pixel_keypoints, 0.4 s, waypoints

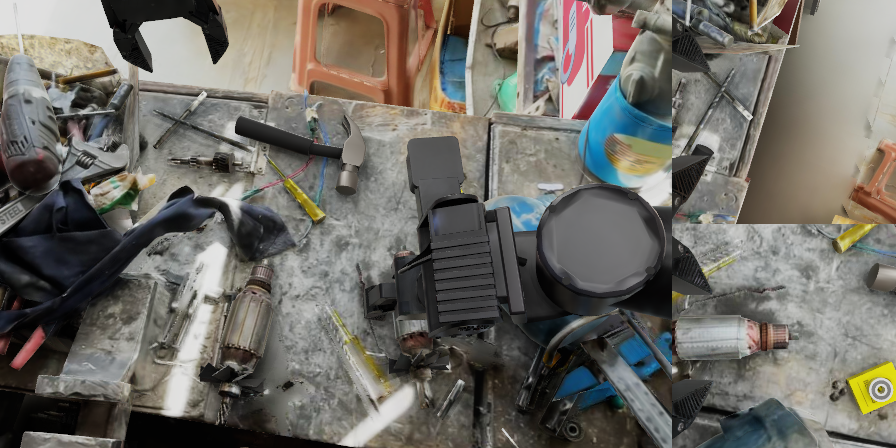R 93 97 672, -1 29 96, 100 -5 2, 75. L -192 -206 723, -2 30 95, 99 -14 7, 74. Camera 725, 0 -37 -93

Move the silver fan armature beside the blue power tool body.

R590613571535640560615633560 L321158500387247500308261500
